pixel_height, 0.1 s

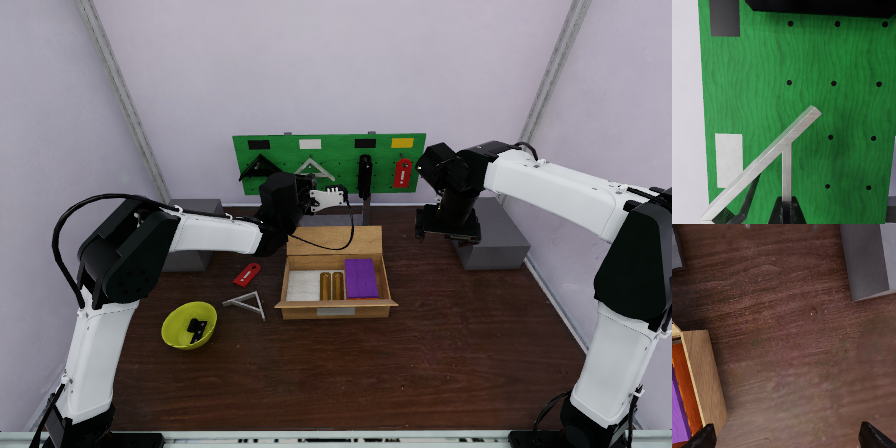R 237 478 526, 6 95 30, 99 -1 -17, 84. L -63 414 693, 25 -2 97, 2 100 2, 4. Camera 664, 0 63 77, 100 0 0

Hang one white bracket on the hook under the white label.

R440240187500500500499 L311180242497501502496
